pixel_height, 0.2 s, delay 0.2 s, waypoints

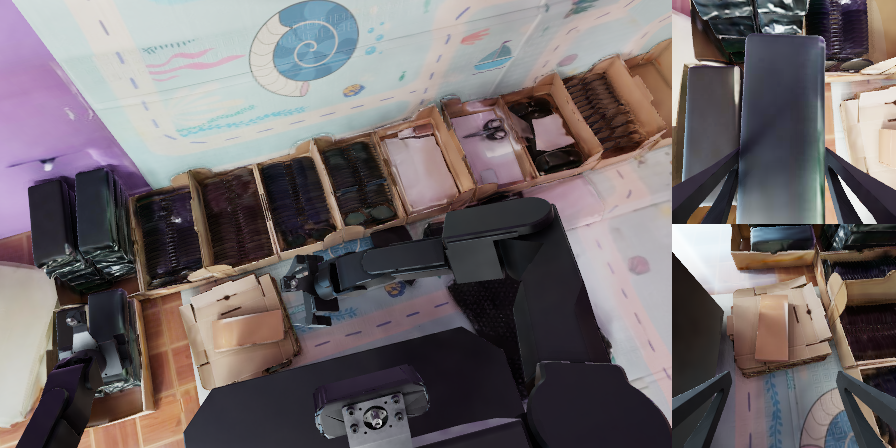R -86 997 222, -70 70 -12, -17 -1 98, 99. L -469 1018 131, -11 86 50, 97 -1 23, 74. Camera 1182, 0 93 36, 100 0 0

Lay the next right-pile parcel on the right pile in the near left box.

R294298186500500500501 L105346160499499501459
